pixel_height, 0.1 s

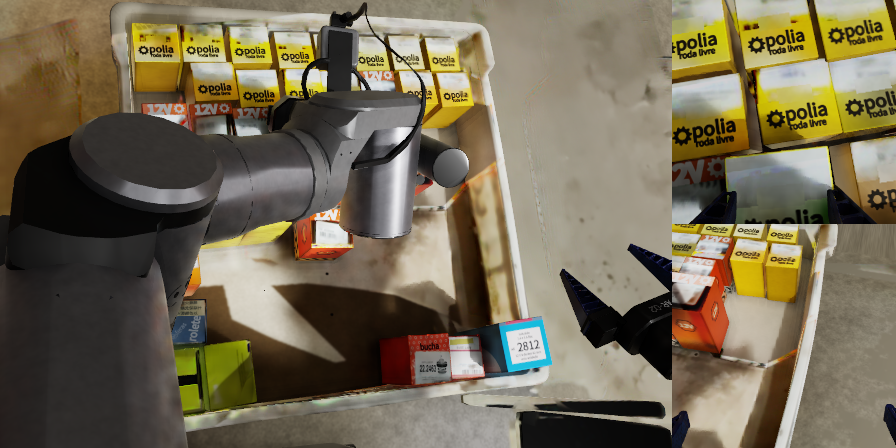R 523 606 145, -27 57 77, 94 -2 34, 103. L 192 727 339, -2 83 56, 100 0 3, 48. Camera 845, 30 92 25, 95 -31 0

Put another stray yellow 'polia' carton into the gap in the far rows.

L315102155501501499492
